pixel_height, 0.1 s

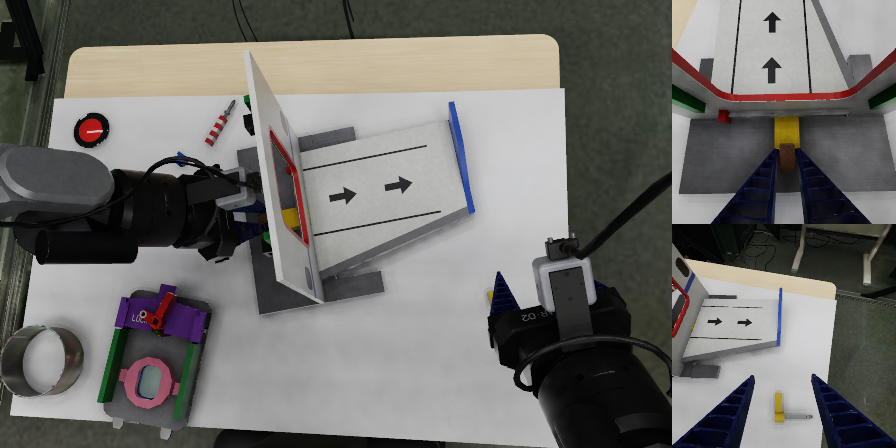R 119 655 85, -17 66 73, 97 0 22, 58. L -202 803 185, 63 77 11, 17 0 -99, 22. Camera 856, -13 97 21, 99 13 0

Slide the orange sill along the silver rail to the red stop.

R529272201500500500501 L267218052500500500507
